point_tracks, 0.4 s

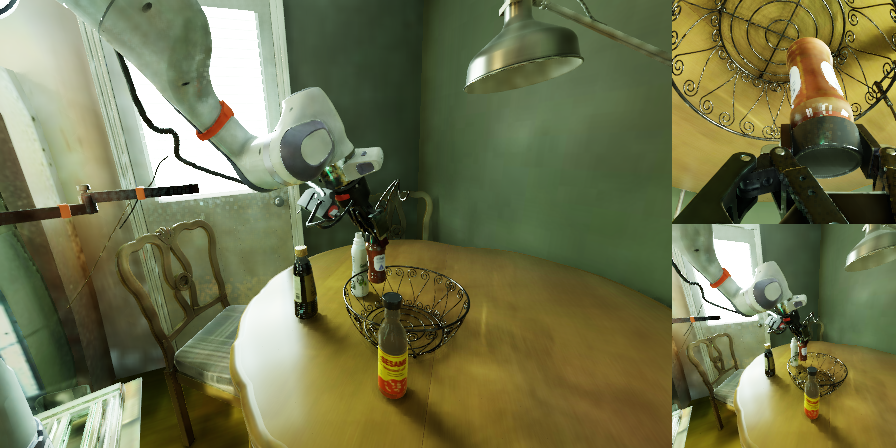R 95 35 635, 46 77 44, -44 -24 87, 48. Camera 469, -5 -96 -27
0: (354.7, 196.9, 0.582)
1: (385.5, 243.5, 0.606)
2: (368.9, 235.2, 0.664)

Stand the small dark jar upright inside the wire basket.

0: (352.5, 219.3, 0.612)
1: (377.6, 259.9, 0.652)
2: (371.0, 256.0, 0.676)
